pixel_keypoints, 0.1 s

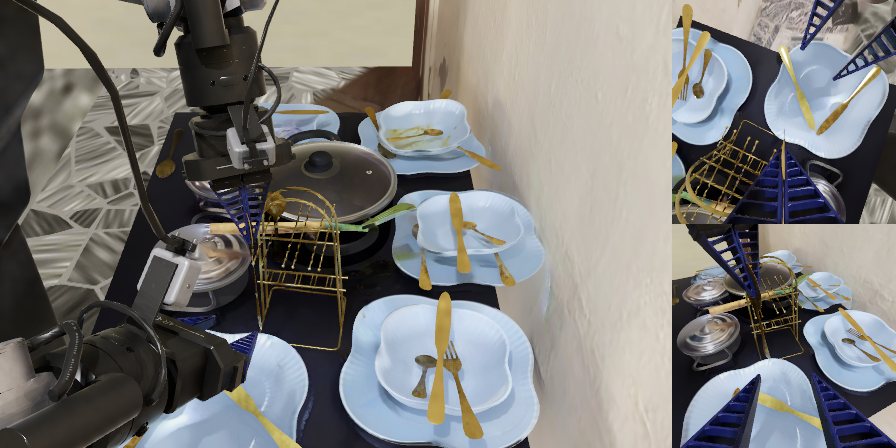R -112 111 676, 39 -19 90, 90 27 -33, 51. L -100 13 743, 13 95 27, -94 21 -26, 4. Camera 692, 0 -78 -62

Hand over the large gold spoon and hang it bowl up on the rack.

R324722500366639501427673499 L399361510409513510425508508
